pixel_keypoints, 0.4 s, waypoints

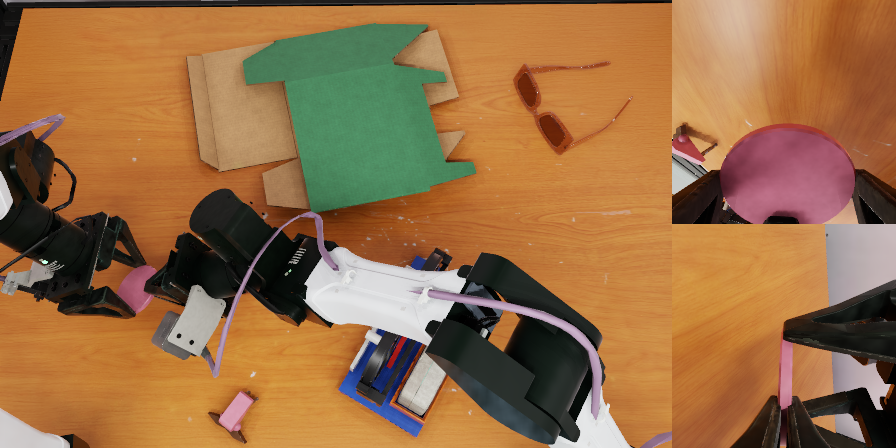R -222 77 803, -86 20 47, -50 -50 -71, 6. L -255 78 812, 51 49 71, 2 -82 57, 67. Camera 850, -2 -40 -92

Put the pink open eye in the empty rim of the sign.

R398570499327598497315588501 L218525500305536509287656491
